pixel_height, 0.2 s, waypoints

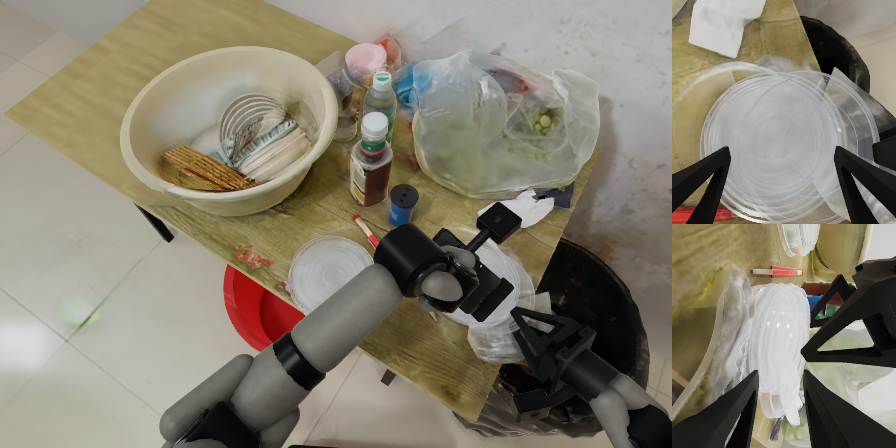R 266 641 172, -56 35 75, -21 -94 28, 35. L 208 633 239, 55 81 22, 59 -18 -79, 82. Base. Camera 708, -1 89 46, 100 1 0

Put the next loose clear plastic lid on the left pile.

R518321067500500500501 L474276076500500500499 B500500500
